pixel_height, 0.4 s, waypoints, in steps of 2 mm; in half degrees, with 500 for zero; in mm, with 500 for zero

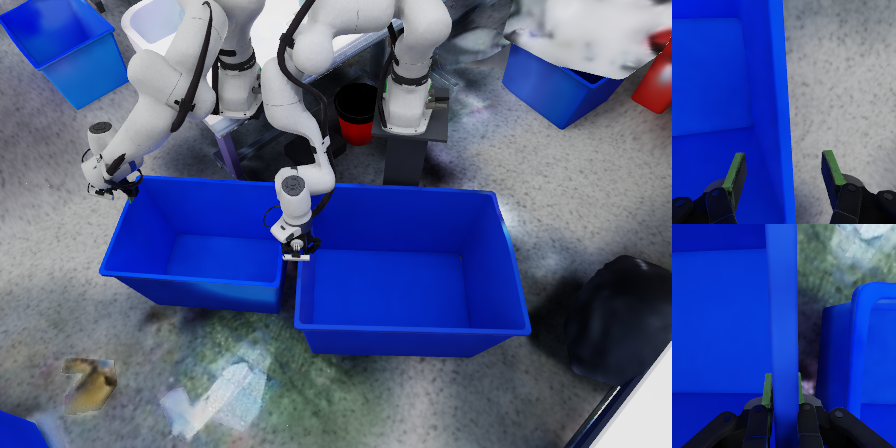R -151 1350 690, 0 99 -16, -100 0 1, 13. L -831 1333 932, -21 97 -11, -97 -20 12, 64. Camera 1802, -2 86 52, 100 3 0

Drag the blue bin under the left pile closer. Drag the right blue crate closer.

R299259209498505494487 L121201233500497501501
